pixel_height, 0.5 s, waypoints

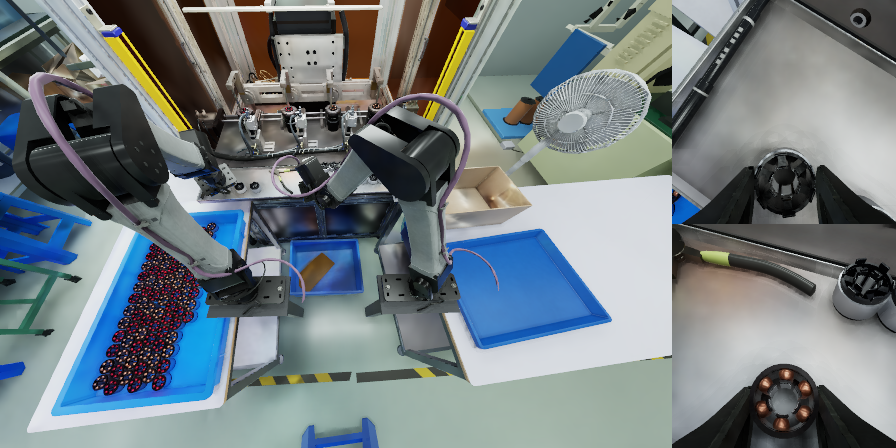R -90 545 455, -32 64 70, 91 0 42, 34. L -404 528 441, -34 84 42, 78 1 62, 33. Camera 565, 1 88 47, 100 -1 0

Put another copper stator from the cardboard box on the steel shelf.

R311185021500501500518 L222185037500500500513
